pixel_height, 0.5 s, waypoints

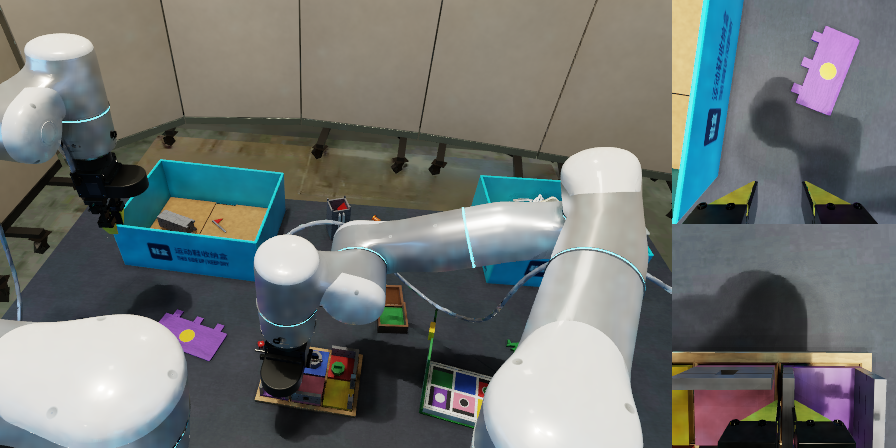R -65 870 501, -1 100 0, -99 -1 15, 9. L -444 660 726, 0 100 0, 0 0 -100, 30. Camera 911, 2 66 75, 100 -4 0

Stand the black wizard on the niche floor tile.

R291373068499498499508 L148216262499490501499
